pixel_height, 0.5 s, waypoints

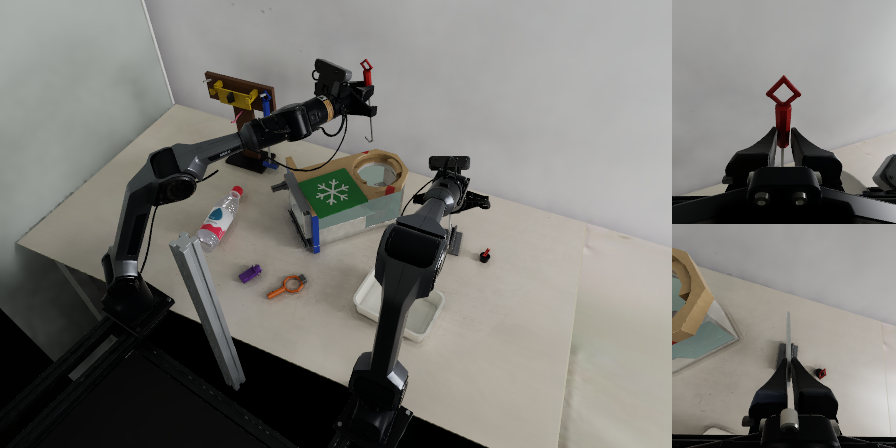R 277 830 791, 24 81 54, 97 -16 -19, 4. L 68 600 935, 67 12 73, 74 -4 -68, 17. Camera 993, 0 75 66, 100 0 0

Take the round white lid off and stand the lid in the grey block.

R457210158496511515496 L366088393500500500483
